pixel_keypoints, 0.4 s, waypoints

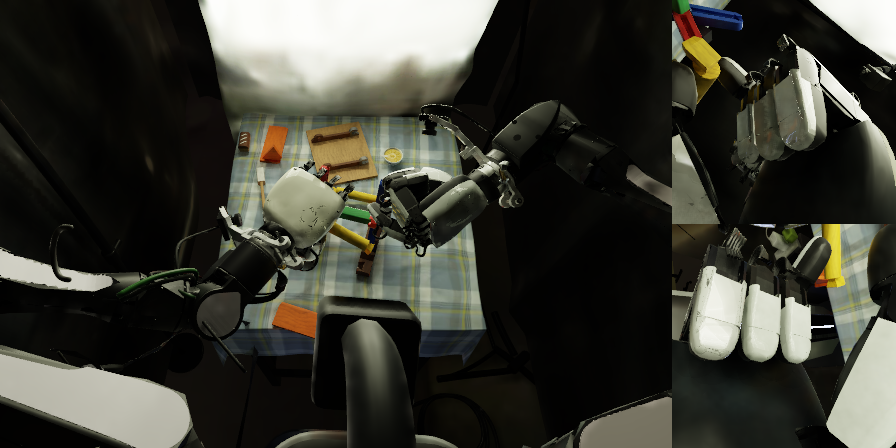R 69 -40 639, -48 12 87, 52 -75 40, 29, tips 44 100 68, 46 45 73, 24 75 6, 38 73 -9, 50 73 -26. L -16 0 672, 59 28 76, 47 -88 -5, 16, tips 39 -93 70, 39 -50 72, 23 -73 11, 38 -73 -4, 48 -73 -18. Camera 755, 1 -50 -86

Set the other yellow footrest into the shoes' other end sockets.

R601435500537480498555440502t500500500i500500500 L424524575486536549482553547m500500500
